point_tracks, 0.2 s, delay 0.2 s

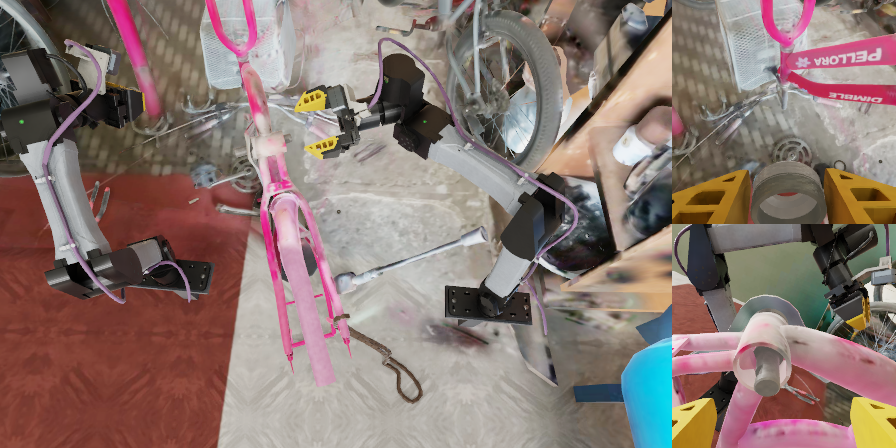R -55 -174 756, -97 24 -8, -25 -97 5, 65. L -403 -255 819, 34 -47 81, 93 33 -19, 33. Camera 1221, 2 -40 -92
0: (369.4, 113.0, 0.766)
1: (311.5, 150.2, 0.754)
2: (300.1, 105.4, 0.758)
10: (79.4, 109.0, 0.721)
11: (142.0, 97.4, 0.813)
12: (119.5, 90.2, 0.824)

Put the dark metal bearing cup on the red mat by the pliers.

0: (374.8, 116.1, 0.763)
1: (317.5, 151.7, 0.737)
2: (305.2, 111.1, 0.762)
10: (77.3, 124.6, 0.762)
11: (124.9, 116.7, 0.870)
12: (116.2, 115.5, 0.873)
